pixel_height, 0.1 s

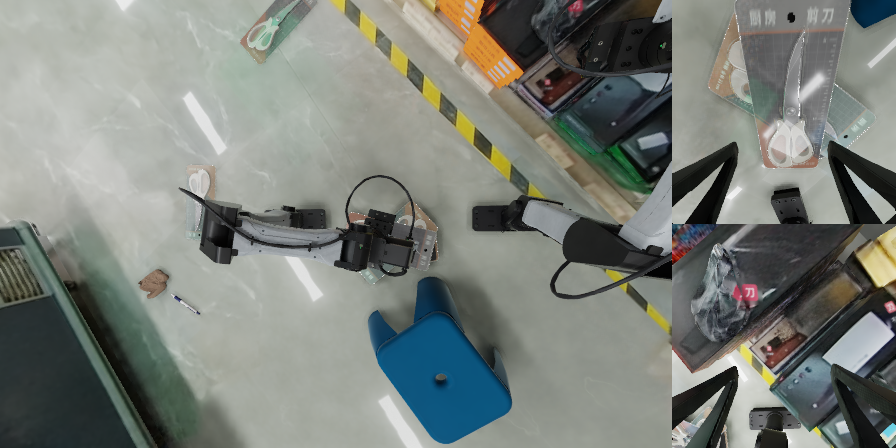R 347 546 261, -1 90 44, 100 0 1, 98. L -41 759 -70, 14 99 1, -24 4 -97, 96. Camera 853, -21 98 -4, 98 21 0

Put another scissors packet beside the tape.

L378240082495499504499
